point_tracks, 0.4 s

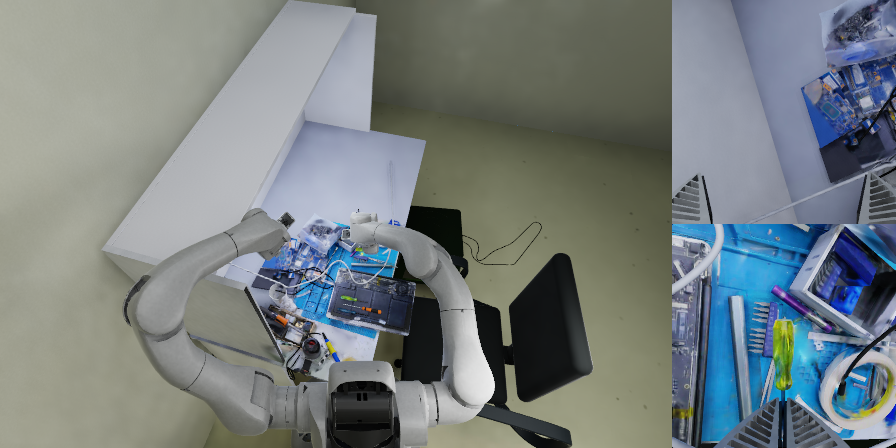R 149 105 1538, 19 33 93, 10 -94 31, 2. L -237 52 1238, -24 5 97, 69 72 13, 119. Camera 1435, -3 -57 -82
0: (369.9, 241.6, 1.427)
1: (372.7, 252.7, 1.534)
2: (373.1, 247.5, 1.541)
10: (265.3, 239.8, 1.121)
11: (278.1, 255.1, 1.247)
12: (247.8, 224.9, 1.228)

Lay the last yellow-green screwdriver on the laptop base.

0: (366.2, 252.9, 1.398)
1: (369.6, 263.1, 1.506)
2: (370.1, 258.2, 1.512)
10: (265.4, 239.8, 1.121)
11: (278.2, 255.3, 1.247)
12: (247.7, 224.9, 1.228)
